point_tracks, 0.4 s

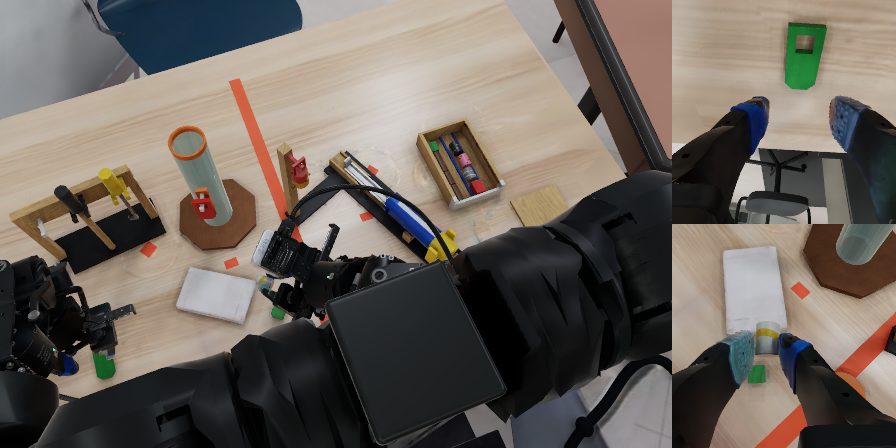R -90 75 749, -72 2 70, 35 -85 39, 15. L -319 179 749, 4 56 83, 92 -35 19, 38. Camera 798, 0 -42 -91
0: (332.6, 286.1, 0.665)
1: (262.0, 293.3, 0.742)
2: (272.7, 269.4, 0.755)
10: (50.7, 322.1, 0.650)
11: (114.3, 351.8, 0.754)
12: (70.0, 369.2, 0.743)

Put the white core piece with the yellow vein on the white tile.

0: (300.5, 286.4, 0.682)
1: (235.3, 294.6, 0.758)
2: (240.2, 280.8, 0.766)
10: (50.6, 322.1, 0.650)
11: (114.4, 351.7, 0.754)
12: (69.7, 369.2, 0.743)
